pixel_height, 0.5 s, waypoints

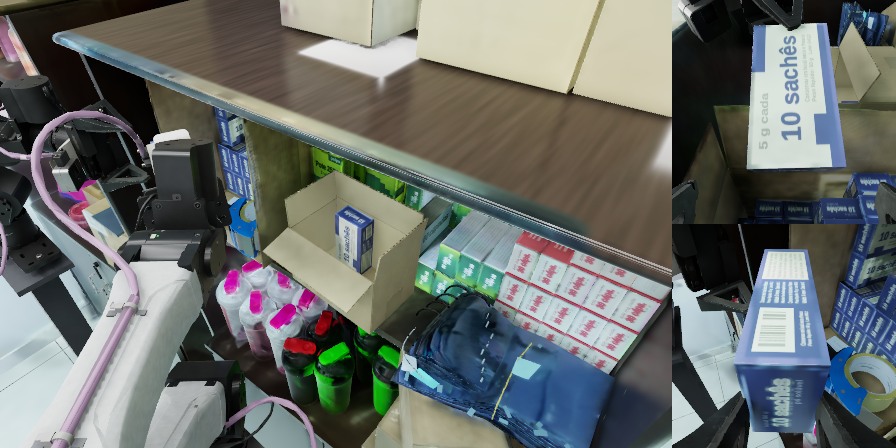R -228 365 496, -42 32 85, 89 0 45, 32. L -334 362 609, 94 0 -35, 0 100 0, 89. Camera 611, -1 65 76, 100 1 0

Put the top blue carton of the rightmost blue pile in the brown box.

R179196246500500500496 L147152252498497495501
